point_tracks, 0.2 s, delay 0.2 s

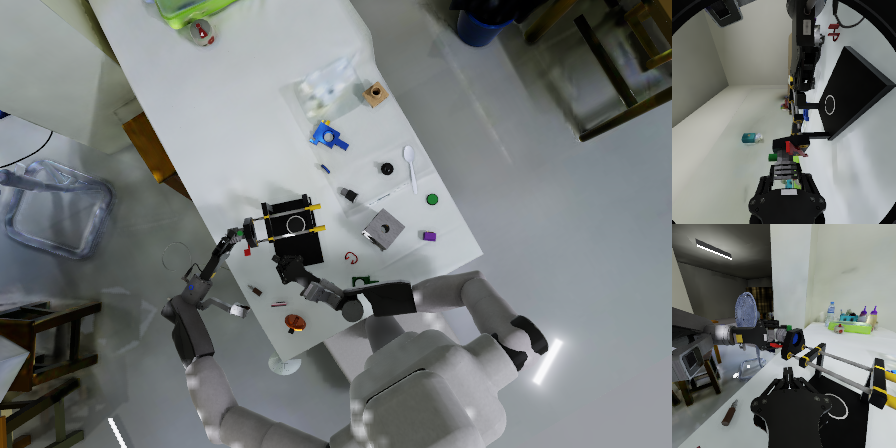R -168 96 1196, -84 -55 3, 55 -84 5, 0. L -280 33 1173, 55 -84 5, 1 6 100, 40. Camera 1318, -1 -5 -100
0: (311.5, 282.3, 1.192)
1: (273.5, 261.5, 1.195)
2: (277.5, 255.5, 1.196)
10: (208.5, 273.1, 1.167)
11: (235.8, 236.4, 1.203)
12: (230.4, 235.6, 1.143)

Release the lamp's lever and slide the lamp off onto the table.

0: (311.6, 282.2, 1.192)
1: (273.6, 261.4, 1.196)
2: (277.5, 255.4, 1.197)
10: (204.8, 273.2, 1.166)
11: (230.4, 236.2, 1.182)
12: (228.5, 236.0, 1.162)
